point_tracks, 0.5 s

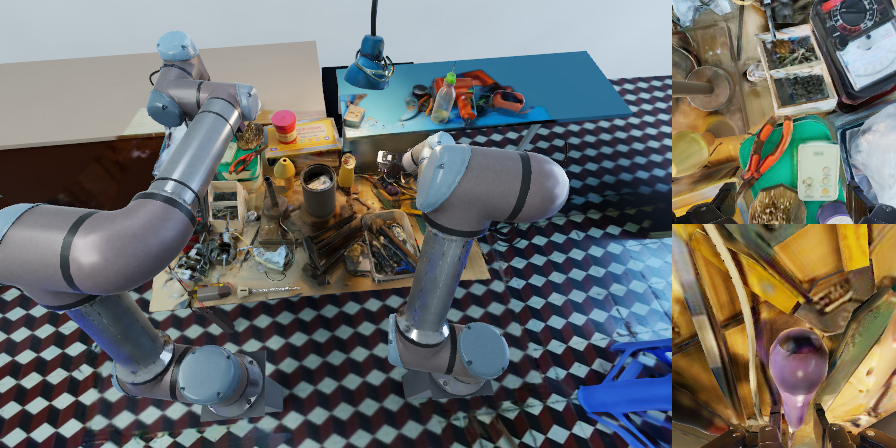R 151 -145 1218, -49 24 84, -58 62 -52, 28. L -329 -258 1015, 4 38 92, -98 -16 11, 87. Camera 1006, -1 -50 -86
0: (400.8, 170.1, 1.118)
1: (382.4, 179.1, 1.231)
2: (375.2, 186.8, 1.206)
10: (208.9, 108.0, 0.904)
11: (207.1, 133.8, 1.021)
12: (241.6, 138.7, 1.009)

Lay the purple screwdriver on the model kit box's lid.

0: (400.7, 170.9, 1.121)
1: (382.3, 179.7, 1.234)
2: (375.1, 187.4, 1.209)
10: (207.3, 107.1, 0.896)
11: (205.3, 133.6, 1.012)
12: (240.3, 138.3, 1.001)
